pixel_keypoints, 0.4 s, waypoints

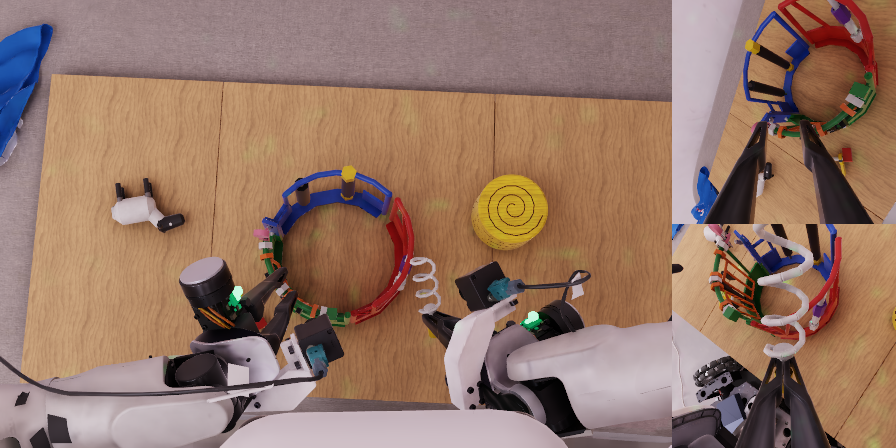R 91 85 873, -54 -35 77, 82 -42 39, 4. L -45 61 869, 37 -51 78, 33 86 40, 23. Camera 1058, 0 -18 -98

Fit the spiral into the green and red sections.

R692724493590635489605617486 L413743492473644496460580489
